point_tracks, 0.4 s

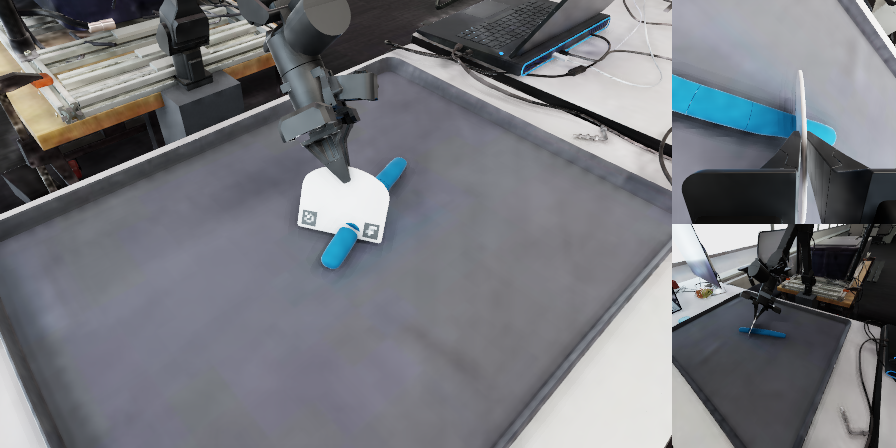R 11 -66 608, 39 92 12, -24 22 -95, 1. Camera 466, 1 -70 -71
0: (308.6, 88.4, 0.594)
1: (345.9, 173.2, 0.618)
2: (342.3, 175.1, 0.598)

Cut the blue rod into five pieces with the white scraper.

0: (310.1, 86.4, 0.598)
1: (347.0, 170.9, 0.621)
2: (343.5, 172.6, 0.602)
